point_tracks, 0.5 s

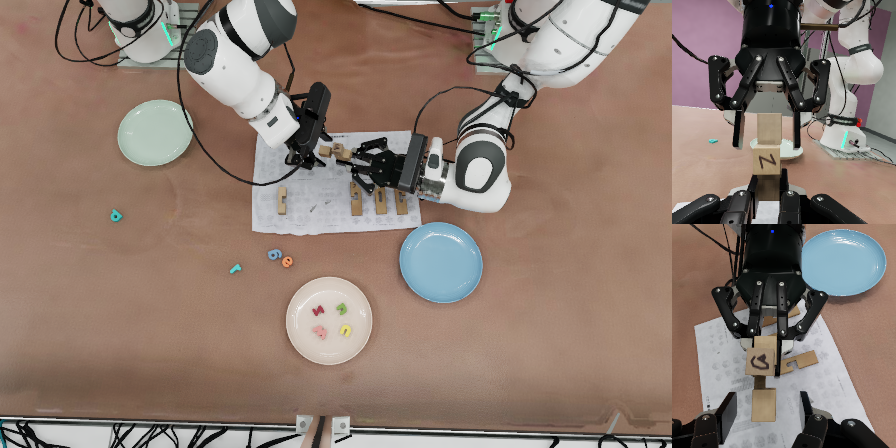R -27 -157 937, 51 30 81, -26 95 -18, 56. L 15 -146 960, -96 -26 11, 28 -95 17, 20. Camera 1043, 0 -31 -95
0: (290.5, 124.9, 0.840)
1: (328.3, 135.4, 0.944)
2: (319.0, 167.9, 0.930)
10: (395.7, 171.6, 0.947)
11: (345.5, 149.8, 0.963)
12: (340.5, 166.3, 0.957)

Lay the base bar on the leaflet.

0: (289.9, 124.0, 0.842)
1: (327.5, 134.4, 0.946)
2: (318.1, 166.9, 0.933)
10: (395.7, 171.7, 0.947)
11: (344.3, 153.9, 0.962)
12: (341.7, 162.2, 0.958)
